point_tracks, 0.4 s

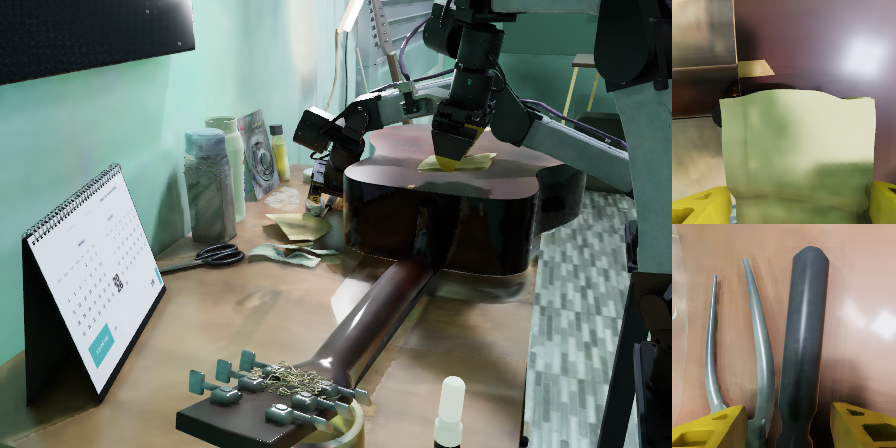R -14 -47 1262, -21 54 81, 96 25 8, 38. L 179 -100 925, -14 88 45, 40 -36 84, 66. Camera 433, 1 -93 -36
0: (341.9, 165.4, 1.164)
1: (315.5, 197.8, 1.259)
2: (342.7, 205.0, 1.264)
10: (473.2, 79.2, 0.872)
11: (460.8, 150.4, 0.961)
12: (447.5, 165.8, 0.889)

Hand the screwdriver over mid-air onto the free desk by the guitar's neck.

0: (342.7, 169.1, 1.168)
1: (320.5, 203.6, 1.263)
2: (341.0, 208.5, 1.266)
10: (488.2, 99.5, 0.892)
11: (475.1, 165.9, 0.983)
12: (447.7, 176.7, 0.927)
